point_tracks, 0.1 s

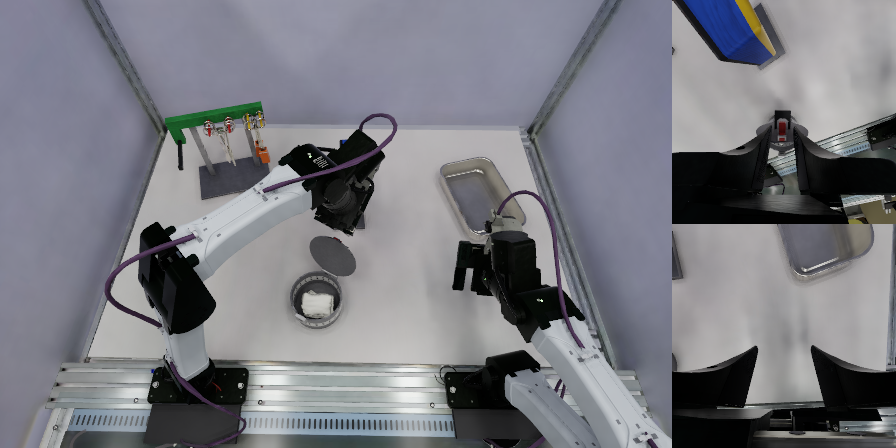R 308 107 810, 6 -24 97, 100 6 -4, 84. L 13 3 774, 21 16 96, 88 40 -26, 32. Camera 854, -1 -52 -85
0: (497.4, 296.9, 0.694)
1: (453.3, 271.8, 0.812)
2: (501.6, 275.0, 0.808)
10: (329.2, 214.8, 0.658)
11: (353.4, 230.6, 0.767)
12: (331.3, 220.4, 0.780)

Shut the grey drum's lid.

0: (497.4, 296.8, 0.694)
1: (453.2, 271.6, 0.812)
2: (501.6, 274.9, 0.808)
10: (331.1, 217.8, 0.680)
11: (350.4, 239.7, 0.788)
12: (329.9, 229.8, 0.801)
